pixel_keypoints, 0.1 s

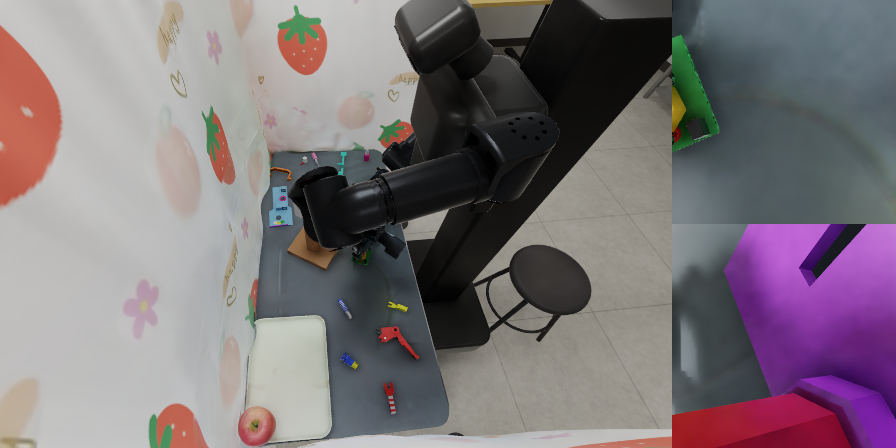R 100 57 1091, -17 96 21, 97 21 -14, 38. L 83 95 1042, 0 56 83, -61 65 -45, 27. Camera 956, 0 -56 -83

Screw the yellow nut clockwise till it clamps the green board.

R535474500526523498531525503 L528515500523546506527542493
